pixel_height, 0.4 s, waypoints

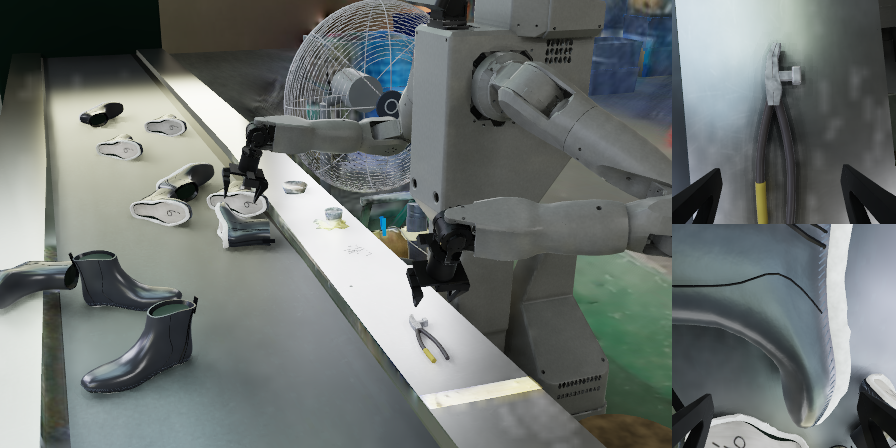R -289 729 2237, -28 96 8, -94 -25 -24, 89. L 204 712 1490, -9 90 42, 98 -1 22, 74. Camera 854, 0 34 94, 100 0 0

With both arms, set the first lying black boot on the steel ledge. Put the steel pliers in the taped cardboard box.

R241198124500499500500 L433299142500500500499
